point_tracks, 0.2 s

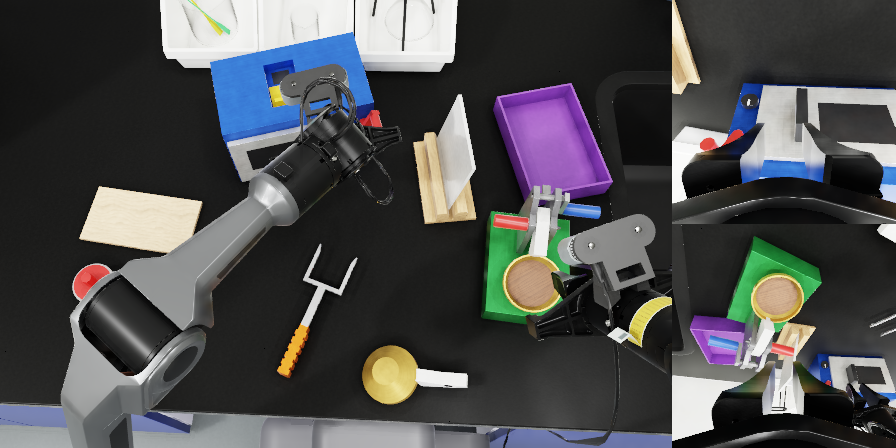R 256 61 673, -16 -21 97, -95 31 -9, 15. L 0 -98 835, 0 -9 100, -97 23 2, 30. Camera 845, -5 -41 -91
0: (640.2, 318.9, 0.557)
1: (585.1, 274.7, 0.675)
2: (555.5, 285.0, 0.672)
10: (335.6, 149.0, 0.716)
11: (317.9, 155.8, 0.836)
12: (353.5, 147.2, 0.835)

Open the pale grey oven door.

0: (640.4, 319.4, 0.557)
1: (586.0, 274.4, 0.675)
2: (555.9, 285.2, 0.672)
10: (327.4, 148.0, 0.716)
11: (305.6, 155.2, 0.835)
12: (341.5, 147.1, 0.837)
